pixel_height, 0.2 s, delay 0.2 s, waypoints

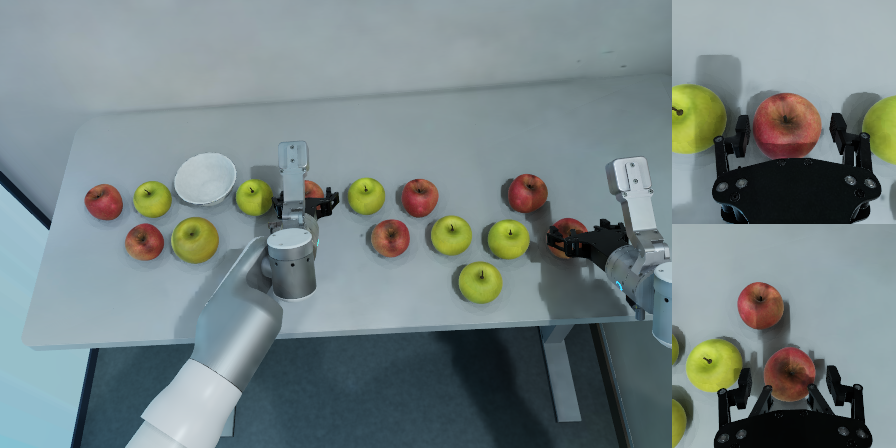R 302 784 441, -9 64 76, 99 0 12, 70. L -121 824 554, -3 58 82, 100 0 3, 71. Camera 874, -7 85 51, 100 8 0

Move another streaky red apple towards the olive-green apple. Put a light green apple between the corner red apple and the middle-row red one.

R581231090500500500501 L335207100500521500501
